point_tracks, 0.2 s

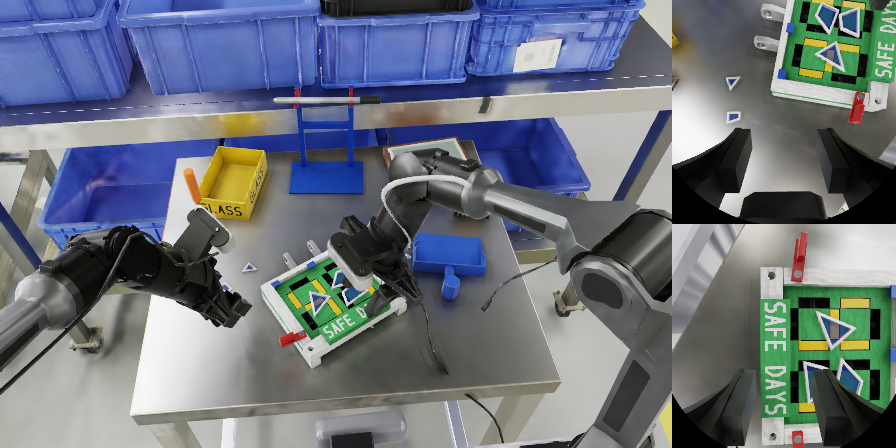R 37 106 788, -29 72 63, -55 -66 50, 43. L -153 98 771, 38 28 88, 69 55 -47, 55. Camera 736, -2 -67 -75
0: (390.2, 238.6, 0.712)
1: (373.7, 312.3, 0.772)
2: (348.9, 280.8, 0.804)
10: (175.0, 276.2, 0.665)
11: (244.8, 309.1, 0.753)
12: (213.2, 277.0, 0.789)

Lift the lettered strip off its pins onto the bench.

0: (386.6, 242.4, 0.718)
1: (374.5, 318.2, 0.773)
2: (349.2, 287.2, 0.808)
10: (177.0, 276.2, 0.667)
11: (247.6, 307.8, 0.755)
12: (215.0, 276.6, 0.791)
